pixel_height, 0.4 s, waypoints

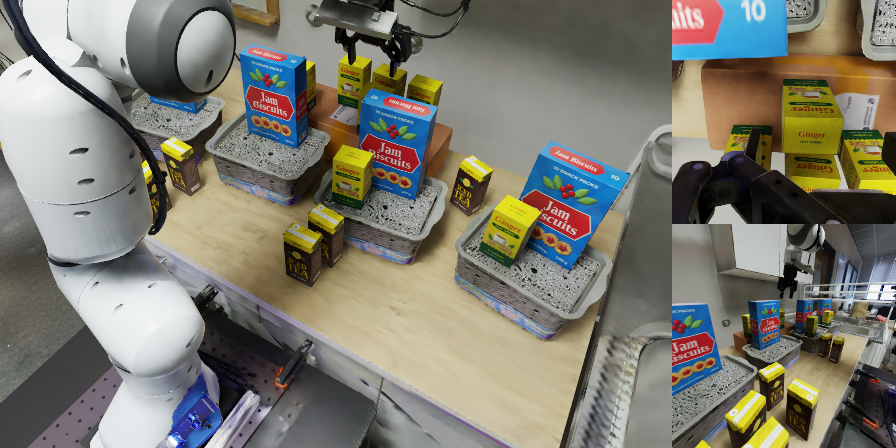R 85 489 879, 7 99 15, -88 -1 48, 88. Camera 790, 2 73 68, 100 -2 0

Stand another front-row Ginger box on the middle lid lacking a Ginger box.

R379078252497502501499
